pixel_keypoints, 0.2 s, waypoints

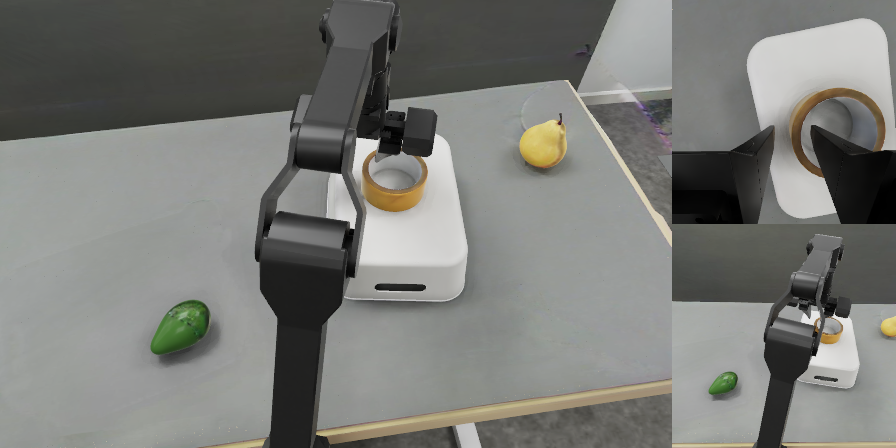R 40 -100 780, 6 41 91, 98 15 -13, 33. Camera 709, -1 -61 -79

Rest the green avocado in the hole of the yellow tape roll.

R500287440484366451528377447
